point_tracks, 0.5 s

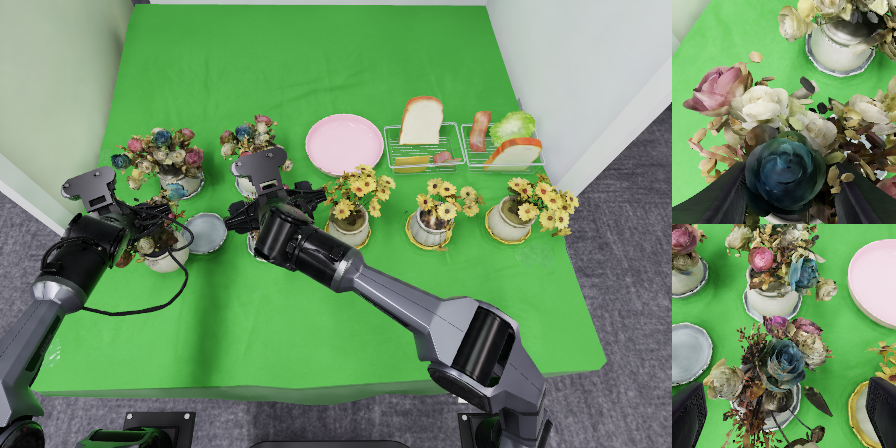R -112 -45 700, -23 -27 94, 94 -30 14, 84. L -376 -4 730, -29 -11 95, 88 -41 22, 42. Camera 855, 1 -47 -88
0: (278.5, 215.6, 0.587)
1: (243.4, 207.5, 0.692)
2: (300.8, 190.0, 0.707)
10: (115.3, 230.2, 0.616)
11: (147.7, 215.0, 0.737)
12: (113.7, 228.9, 0.724)

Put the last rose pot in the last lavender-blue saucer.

0: (278.4, 215.4, 0.587)
1: (243.1, 207.4, 0.692)
2: (301.0, 189.8, 0.707)
10: (152.1, 197.2, 0.644)
11: (167.5, 192.7, 0.761)
12: (157.1, 196.5, 0.756)
